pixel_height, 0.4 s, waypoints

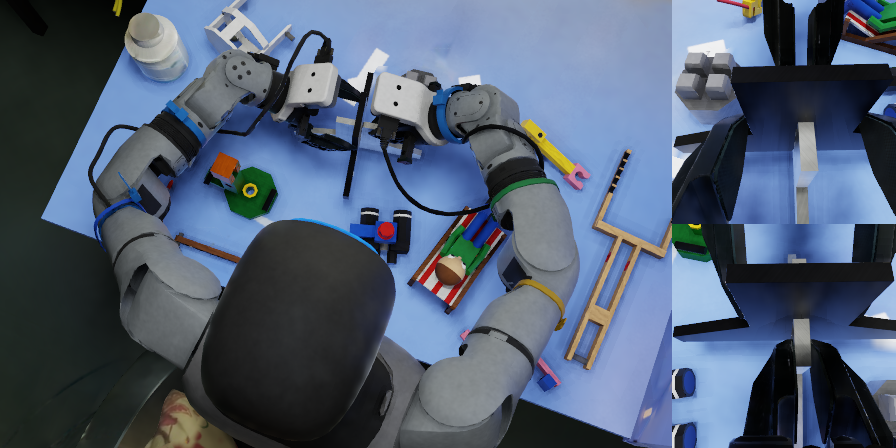R 53 927 332, -69 71 14, 20 -1 98, 8. L 22 922 339, 86 48 -17, -20 1 -98, 60. Camera 1008, 0 98 22, 100 0 0

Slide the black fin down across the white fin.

R377129081500500500492 L353127071500500501460
